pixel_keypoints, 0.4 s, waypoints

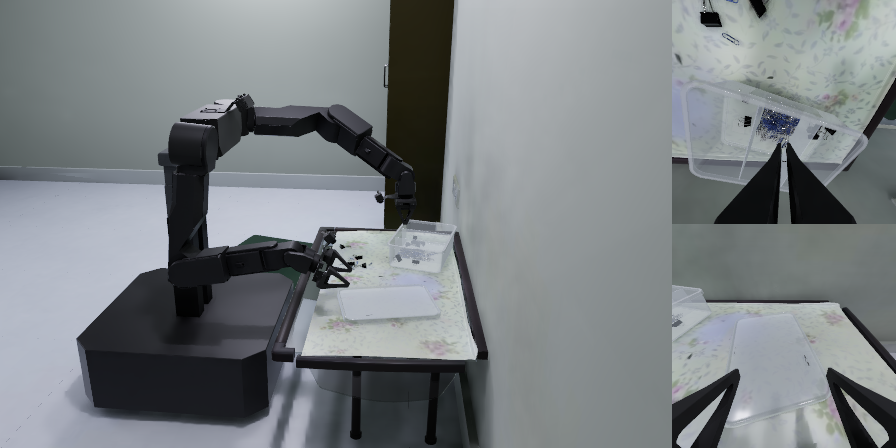R 31 150 1700, 92 38 3, -10 33 -94, 99. L 242 -10 2071, 3 93 36, 1 -36 93, 6. Camera 828, 0 -94 -34

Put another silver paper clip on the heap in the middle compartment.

R472555500 L573465509575513504575515508
